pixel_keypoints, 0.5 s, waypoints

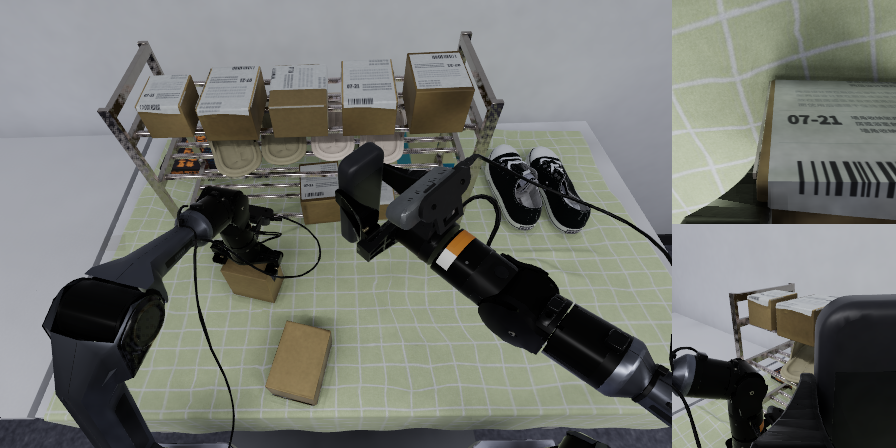R 34 -52 455, -68 -58 44, 73 -57 38, 62. L -178 99 779, 3 60 80, 97 18 -17, 88. Camera 749, -3 -58 -82

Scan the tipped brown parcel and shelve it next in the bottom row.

R603524499516452517538427483 L398522451436568470396555467
